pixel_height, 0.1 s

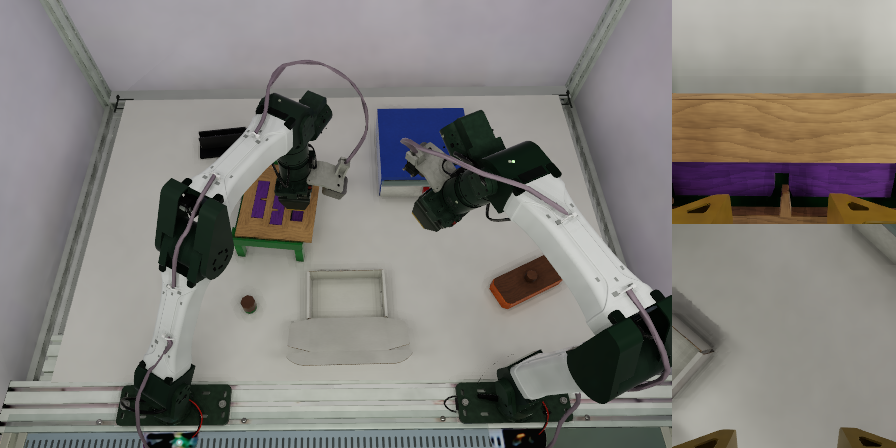R 156 737 451, -29 90 31, 74 0 67, 32. L -83 855 554, 1 100 2, -9 2 -100, 31. Camera 954, -1 87 50, 100 1 0

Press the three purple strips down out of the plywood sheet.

R431208217500500500499 L291192112499500500537
